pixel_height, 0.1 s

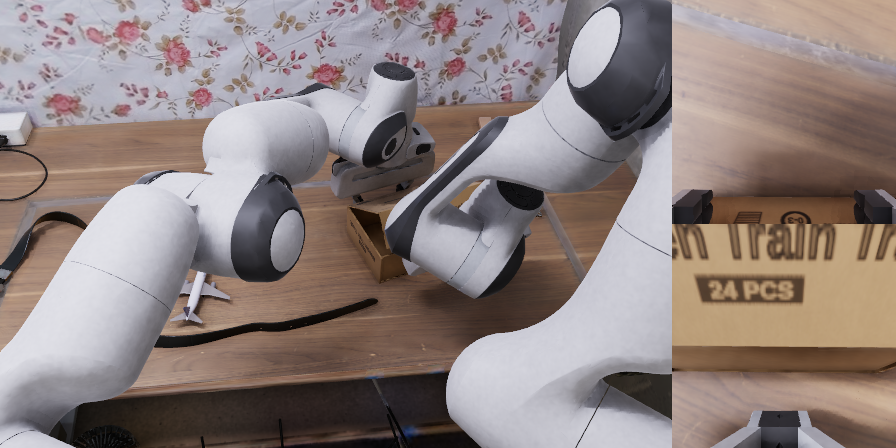R 199 812 766, -17 90 39, 92 0 39, 0. L 88 822 944, -3 100 6, 92 0 39, 78. Camera 875, 0 69 72, 100 0 0

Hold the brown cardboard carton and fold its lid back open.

R449257064500500500500 L380195054
